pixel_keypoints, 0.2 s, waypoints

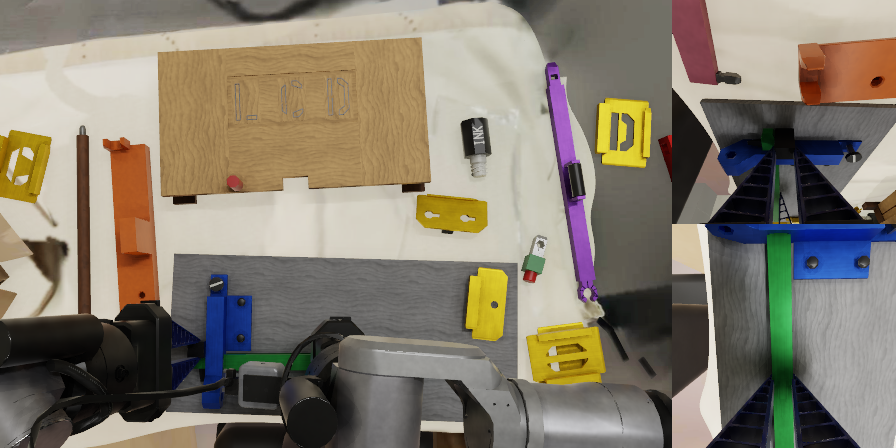R -11 167 726, -21 10 97, 0 -100 10, 19. L -172 151 716, 28 9 96, -4 -99 10, 19. Camera 749, 3 -10 -100

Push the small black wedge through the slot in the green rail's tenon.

R515728500491727501491684500 L296709500357655501357724499
